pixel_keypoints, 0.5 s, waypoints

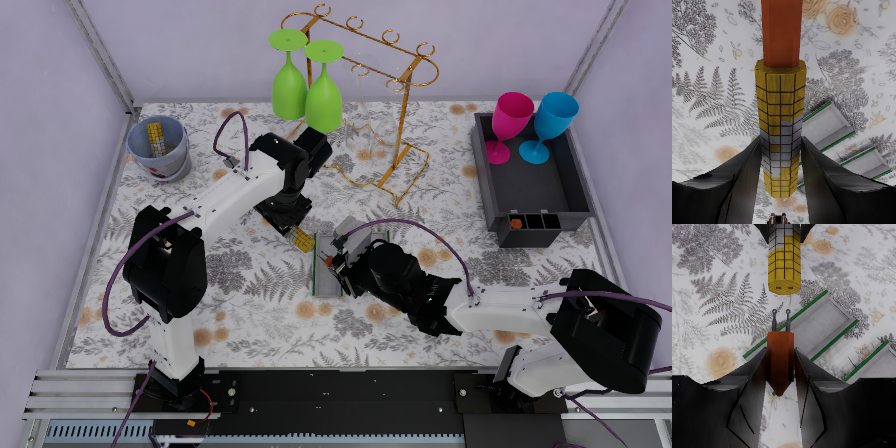R -2 78 916, -70 -34 62, 65 -66 37, 20. L -99 5 964, -23 29 93, 66 -66 37, 30. Camera 945, -1 -50 -86

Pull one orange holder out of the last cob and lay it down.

R551608503501574510508563502 L461475502457495499445512504
